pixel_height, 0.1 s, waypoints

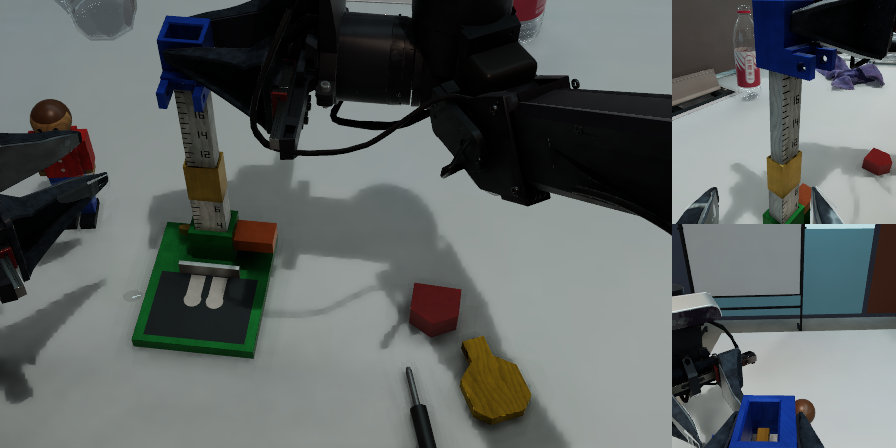R -96 397 479, -99 0 12, 12 1 99, 26. L -180 466 436, 83 4 55, 55 -1 -84, 43. Camera 623, 0 77 63, 100 0 0

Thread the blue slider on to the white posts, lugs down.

R195058215499500499474 L074165156501500500501
